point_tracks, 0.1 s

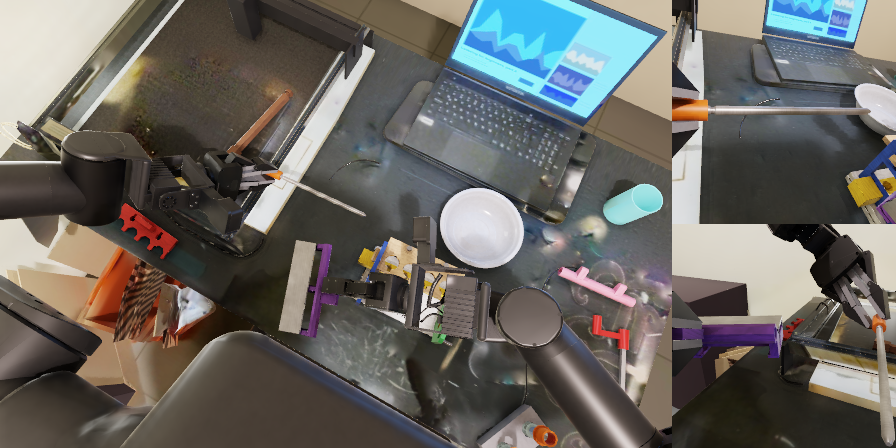R -5 106 703, -88 -5 47, 44 27 86, 8. L -134 -98 800, 72 -17 68, -31 79 53, 17. Camera 899, 0 -28 -96
0: (400.7, 295.4, 0.647)
1: (329.3, 285.1, 0.691)
2: (336.7, 287.4, 0.715)
10: (209.3, 179.2, 0.719)
11: (264.6, 181.3, 0.810)
12: (268.8, 165.0, 0.791)

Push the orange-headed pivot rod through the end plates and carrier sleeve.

0: (400.7, 295.3, 0.647)
1: (330.4, 285.3, 0.694)
2: (335.7, 286.9, 0.711)
10: (211.9, 238.1, 0.744)
11: (266.0, 231.9, 0.832)
12: (268.4, 223.9, 0.822)
